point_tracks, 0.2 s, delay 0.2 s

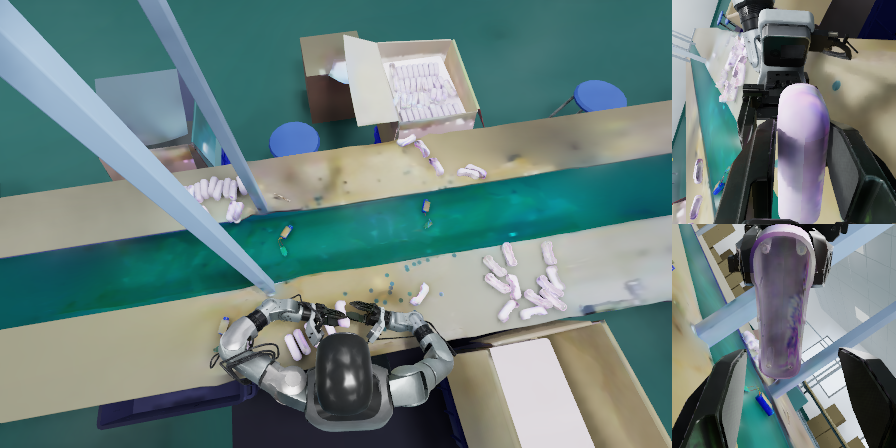R 45 273 959, -95 -29 -15, 32 -75 -58, 51. L 18 298 925, 93 26 25, -36 74 57, 26. Camera 1117, -2 -40 -92
0: (384.3, 317.7, 0.977)
1: (346.2, 315.1, 0.980)
2: (353.8, 302.2, 0.939)
10: (304.9, 312.5, 0.895)
11: (339.1, 323.8, 0.939)
12: (344.7, 315.5, 0.912)

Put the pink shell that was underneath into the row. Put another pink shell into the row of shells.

0: (399.5, 317.4, 0.971)
1: (361.2, 314.3, 0.994)
2: (366.7, 301.4, 0.950)
10: (309.6, 313.1, 0.900)
11: (338.8, 323.8, 0.963)
12: (344.9, 317.6, 0.947)
